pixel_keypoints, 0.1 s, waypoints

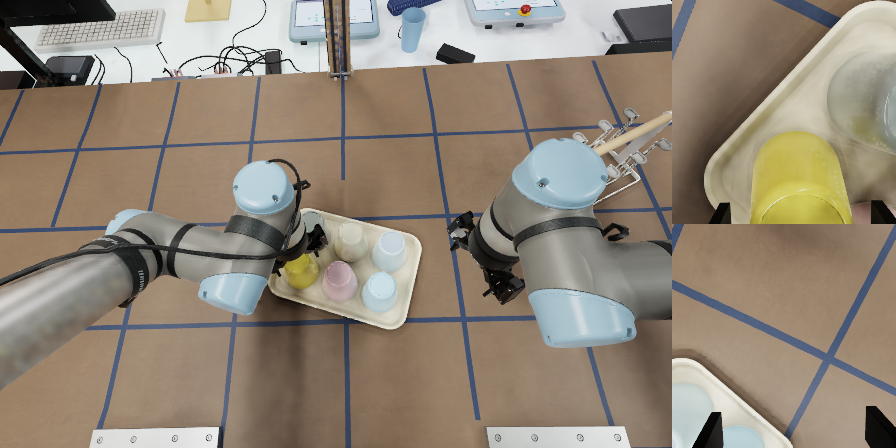R 237 81 641, 5 42 91, 47 79 -39, 88. L -81 81 765, 5 41 91, 88 -45 15, 82. Camera 795, -5 -41 -91

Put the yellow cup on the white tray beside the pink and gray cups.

R657532499617534498652607501 L452526496484541497438576496
